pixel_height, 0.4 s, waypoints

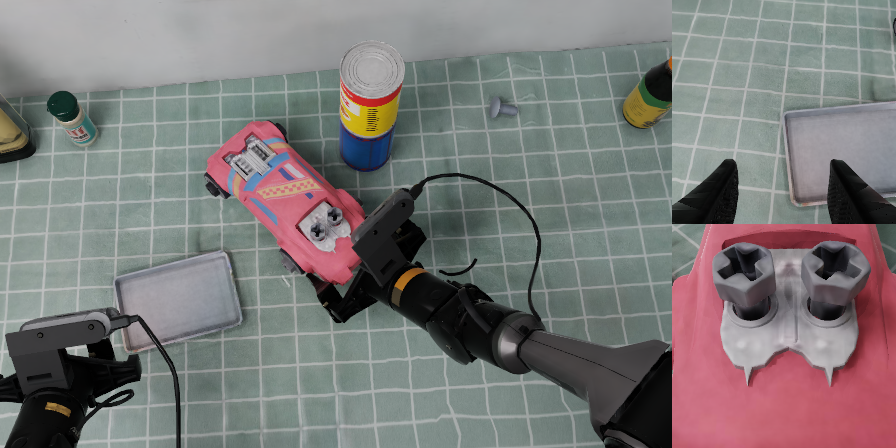R 11 897 263, -55 65 52, 70 1 72, 97. L -274 790 138, -11 71 70, 99 1 15, 41. Camera 953, 0 95 32, 100 0 0

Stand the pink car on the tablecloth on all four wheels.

R345258034503498501473 L080337163500501500501
